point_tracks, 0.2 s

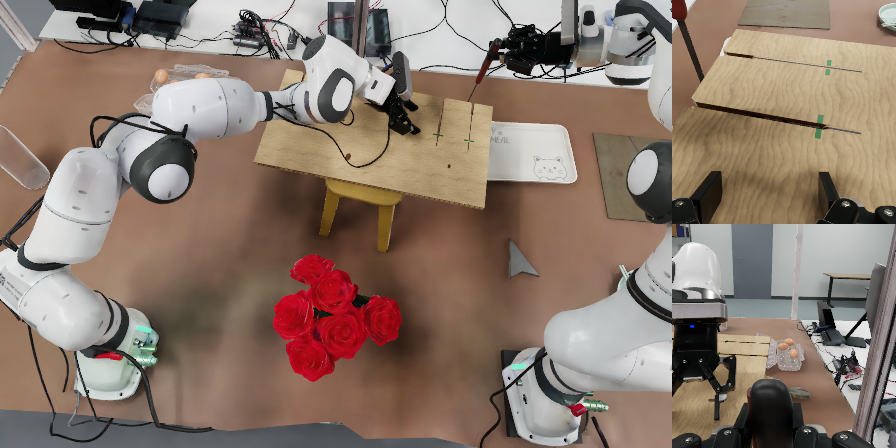R 381 -418 1101, -94 -9 32, 21 -90 37, 31. L 206 -271 1183, 72 30 62, 0 90 -44, 71. Camera 1196, 2 -44 -90
0: (548.4, 48.9, 1.062)
1: (493.2, 58.7, 1.091)
2: (495.0, 42.5, 1.110)
10: (384.9, 97.7, 1.109)
11: (416.7, 133.9, 1.163)
12: (414.0, 105.9, 1.203)

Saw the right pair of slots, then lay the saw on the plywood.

0: (549.4, 53.1, 1.049)
1: (494.0, 57.7, 1.084)
2: (494.7, 51.2, 1.091)
10: (385.0, 100.9, 1.122)
11: (416.2, 136.8, 1.176)
12: (413.8, 109.3, 1.216)
